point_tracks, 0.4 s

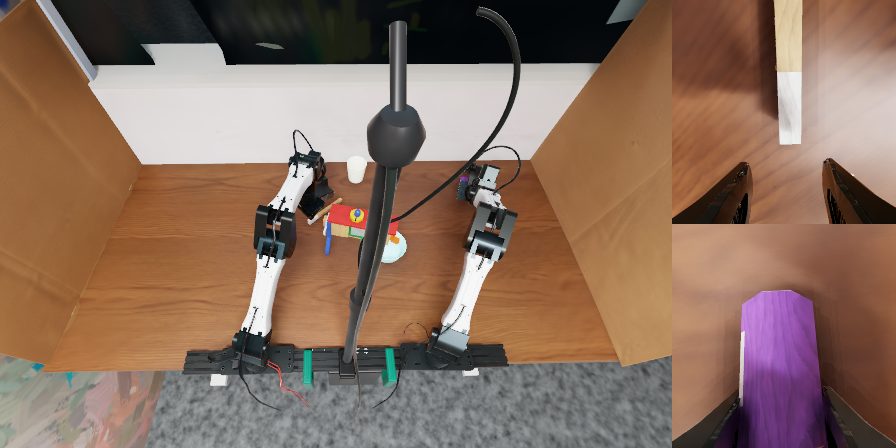R 497 -132 1255, 7 -21 98, 99 12 -5, 34. L -95 -34 1140, -4 55 83, 68 63 -39, 32. Camera 995, 1 -55 -84
0: (476.2, 193.4, 1.138)
1: (458.3, 189.0, 1.256)
2: (472.6, 190.6, 1.254)
10: (307.6, 192.5, 1.040)
11: (313.5, 218.9, 1.130)
12: (304.0, 209.7, 1.150)

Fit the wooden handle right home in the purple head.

0: (479.0, 188.6, 1.114)
1: (461.9, 184.5, 1.231)
2: (472.4, 186.3, 1.231)
10: (307.6, 192.5, 1.040)
11: (313.6, 219.0, 1.130)
12: (303.9, 209.7, 1.150)
